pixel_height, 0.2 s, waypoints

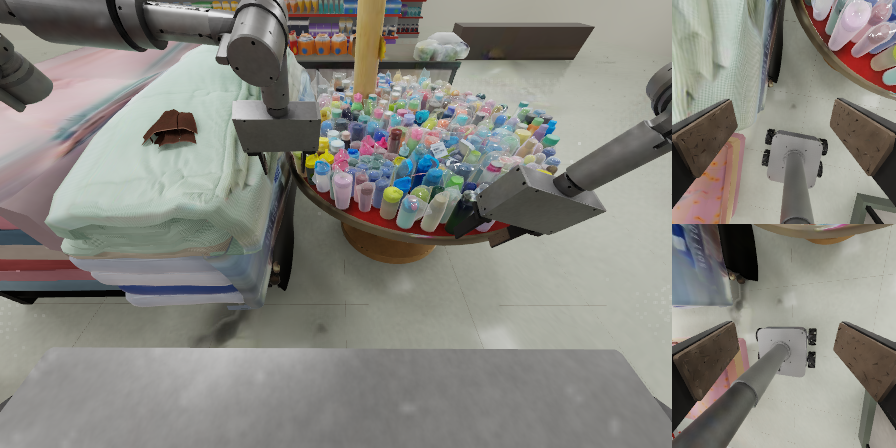R 295 373 295, -28 94 18, 96 29 -5, 78. L -122 319 460, -13 94 32, 98 8 17, 78. Base. Head 0 49. Camera 751, 0 75 66, 100 0 0

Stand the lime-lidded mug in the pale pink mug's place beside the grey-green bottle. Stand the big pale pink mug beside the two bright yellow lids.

R478235378500500500500 L284166432500500500500 B510496503
